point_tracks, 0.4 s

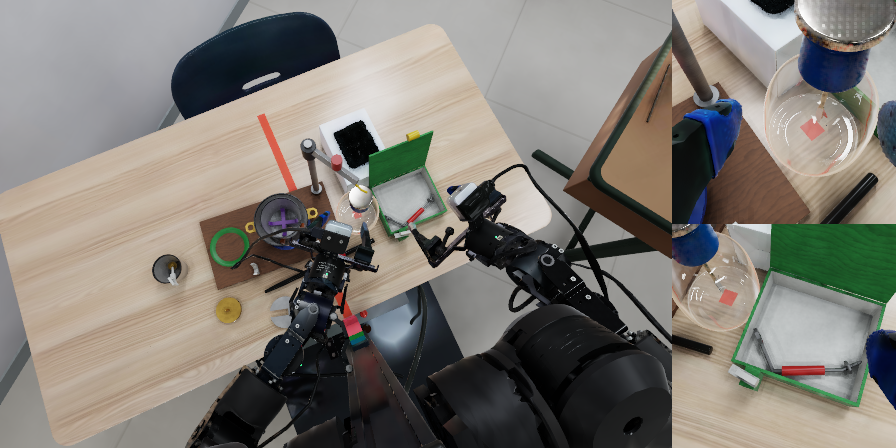R 173 -25 598, -52 -45 72, 74 -65 13, 92. L 17 -4 649, 28 -76 58, 95 29 -7, 68. Camera 770, 0 -20 -98
0: (491.1, 242.9, 0.511)
1: (410.8, 230.6, 0.590)
2: (455.2, 189.7, 0.605)
10: (326.6, 274.8, 0.579)
11: (366.9, 228.8, 0.646)
12: (323.2, 215.3, 0.652)

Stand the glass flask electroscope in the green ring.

0: (491.1, 242.9, 0.511)
1: (410.5, 230.8, 0.590)
2: (455.3, 189.6, 0.605)
10: (331.1, 274.7, 0.586)
11: (372.0, 228.7, 0.649)
12: (328.4, 214.0, 0.655)
